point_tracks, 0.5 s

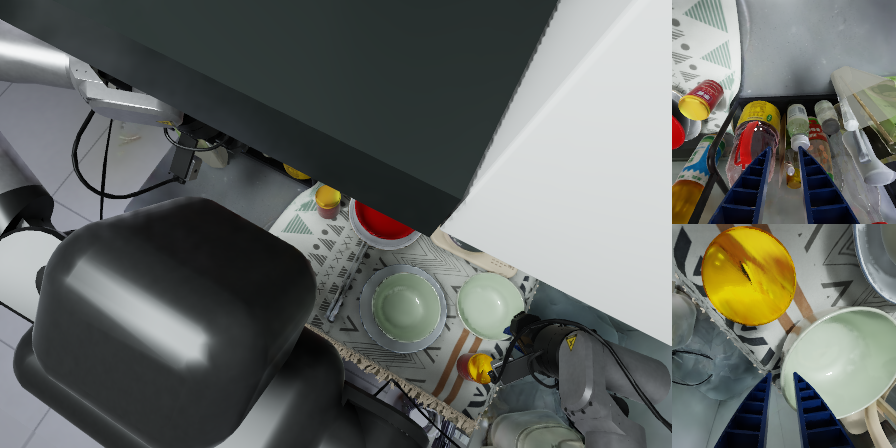R 373 238 843, -7 15 99, -50 -86 10, 22. L -201 -164 804, 10 11 99, -87 -47 14, 26. Camera 963, 0 -30 -96
0: (546.0, 345.3, 0.725)
1: (518.0, 345.7, 0.841)
2: (507.4, 328.2, 0.845)
10: (211.6, 120.8, 0.685)
11: (226.4, 137.3, 0.807)
12: (245.7, 147.5, 0.801)

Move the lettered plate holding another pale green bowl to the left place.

0: (584.6, 389.7, 0.626)
1: (548.3, 385.3, 0.742)
2: (533.6, 361.5, 0.747)
10: (211.5, 120.8, 0.685)
11: (226.6, 137.4, 0.807)
12: (245.5, 147.4, 0.801)
